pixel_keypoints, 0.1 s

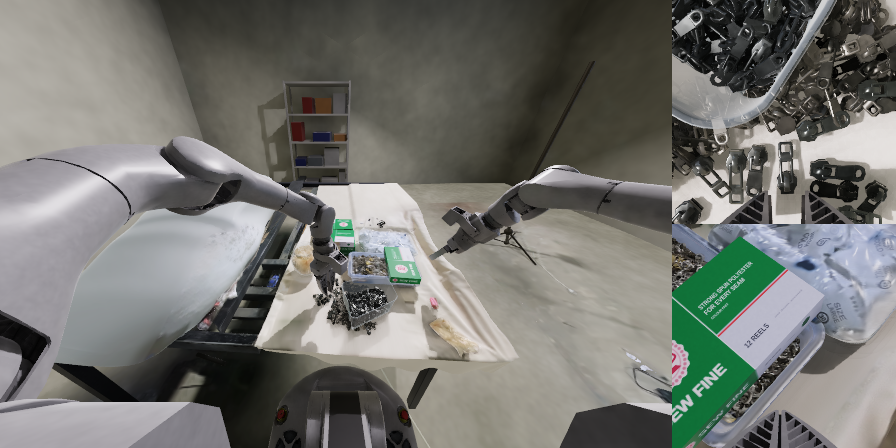R 378 128 732, -29 56 77, 81 -29 51, 0. L -33 264 743, 5 88 47, -66 38 -64, 18. Base. Camera 621, 0 -87 -50

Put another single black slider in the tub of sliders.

R620526500595550500598547500 L490566500489604505494598495 B500500500
